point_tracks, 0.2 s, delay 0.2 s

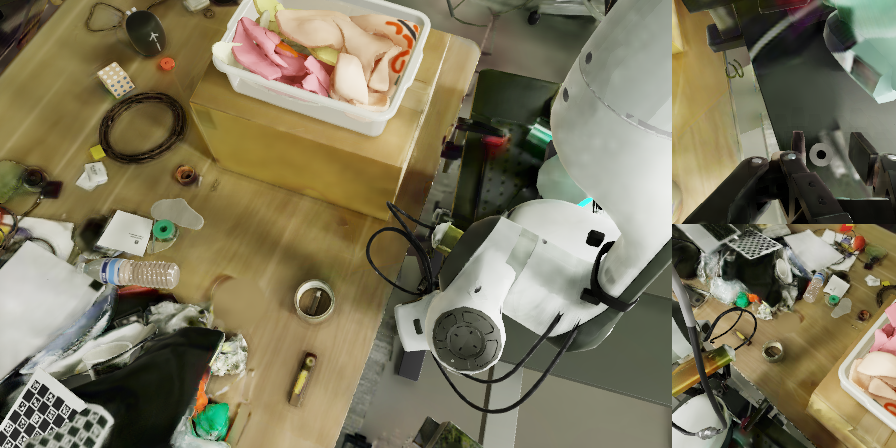R 210 130 808, 24 4 97, 84 50 -23, 38. Camera 1033, 0 -39 -92
0: (458.2, 308.9, 0.692)
1: (442.7, 290.4, 0.815)
2: (472.8, 308.4, 0.801)

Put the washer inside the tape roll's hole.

0: (456.1, 310.7, 0.696)
1: (440.1, 291.1, 0.819)
2: (470.6, 308.9, 0.807)
